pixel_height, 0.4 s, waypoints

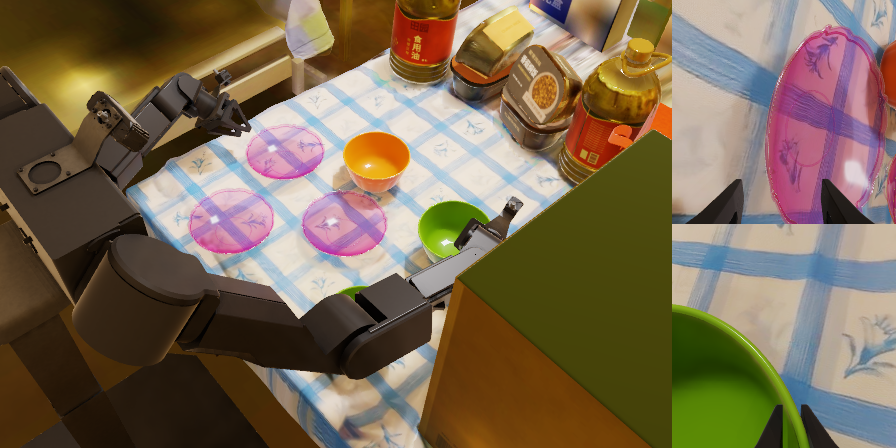R 308 1094 842, 25 74 62, 80 20 -56, 9. L -209 1099 1177, 74 67 -2, 62 -69 -36, 40. Camera 1169, 1 77 63, 100 -1 0

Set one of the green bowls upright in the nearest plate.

R492230120503500498491 L242130070500500500499
